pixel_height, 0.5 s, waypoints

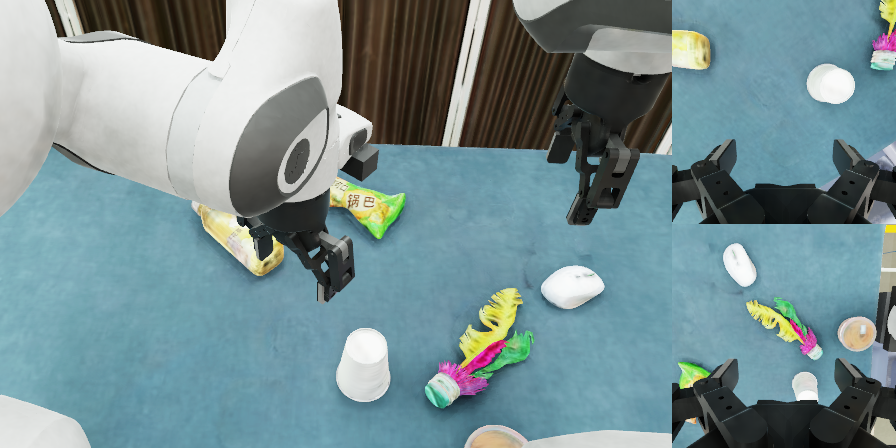R 244 372 417, 1 100 2, -5 2 -100, 85. L -38 484 388, -1 100 2, 78 2 -63, 85. Camera 695, 1 72 69, 100 -2 0

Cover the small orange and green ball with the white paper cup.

L371332118498448498500
